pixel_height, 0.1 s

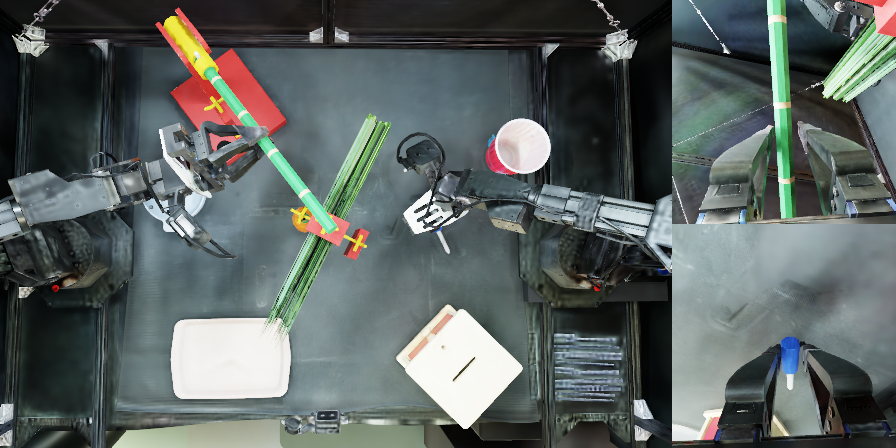R 203 955 77, -7 99 -9, 88 10 47, 16. L -82 653 153, 96 -7 26, 12 97 -20, 23. Camera 1005, 2 100 6, 100 -2 0

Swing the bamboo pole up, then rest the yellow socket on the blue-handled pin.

R423202061502519512484 L262139356500500499496
